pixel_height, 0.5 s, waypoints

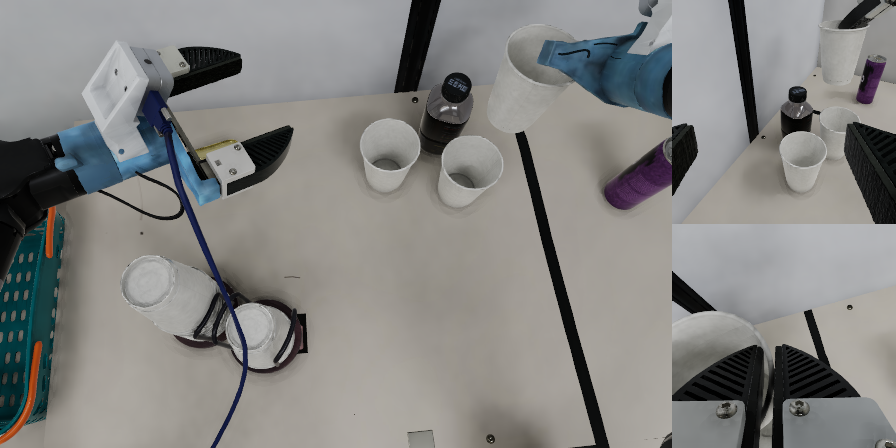R 268 441 345, -6 72 69, 98 19 -11, 7. L -86 419 279, 82 24 52, 53 -1 -84, 95. Camera 720, -1 95 32, 100 1 0

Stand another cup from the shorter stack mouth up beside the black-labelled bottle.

R591066226502512499493 L251097304500497500501
